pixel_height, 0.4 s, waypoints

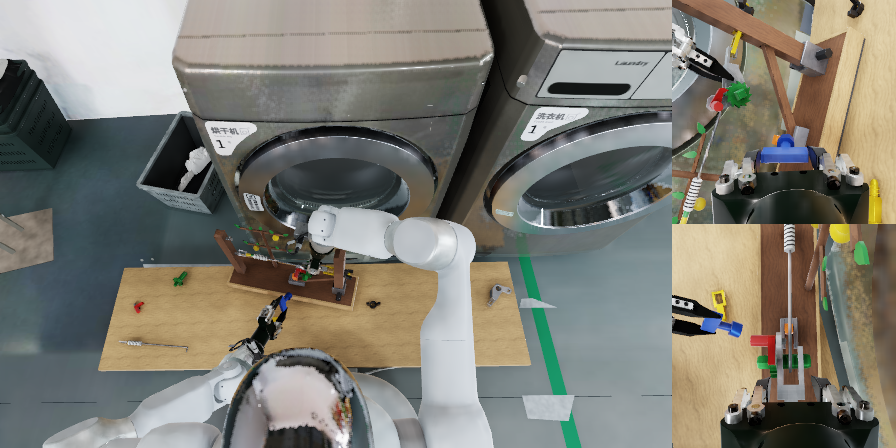R -96 1173 472, -20 98 2, 20 3 98, 45. L -196 1240 371, 36 40 84, 21 85 -49, 53. Camera 1491, -2 88 47, 100 2 0

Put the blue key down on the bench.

R313267318500500500501 L254308191454510530459
